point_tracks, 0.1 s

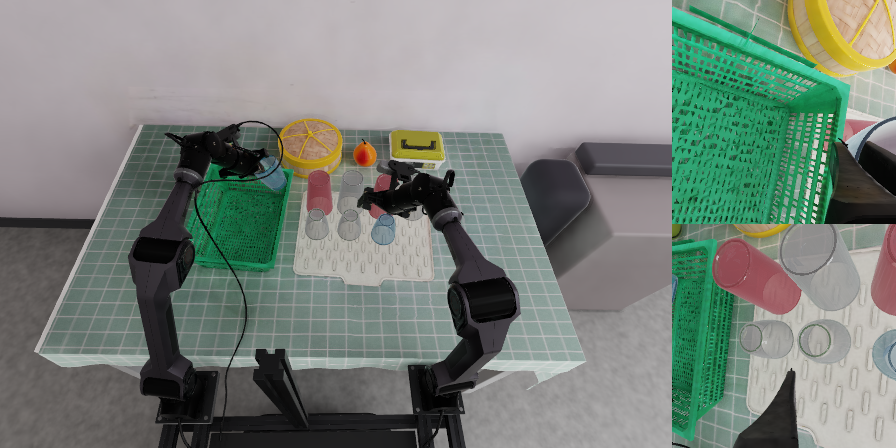R 105 -48 934, -43 10 90, 90 17 41, 84. L -215 -151 983, 35 8 93, 89 -35 -30, 13. Camera 926, 3 -56 -83
0: (402.9, 198.5, 0.827)
1: (358.4, 201.9, 0.913)
2: (392.3, 209.5, 0.956)
10: (231.3, 158.8, 0.870)
11: (263.3, 167.2, 0.978)
12: (253.5, 172.0, 0.987)

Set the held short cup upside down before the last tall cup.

0: (404.6, 191.4, 0.801)
1: (355.3, 190.3, 0.875)
2: (386.4, 206.6, 0.926)
10: (231.0, 157.3, 0.832)
11: (267.4, 165.2, 0.933)
12: (262.3, 169.7, 0.941)
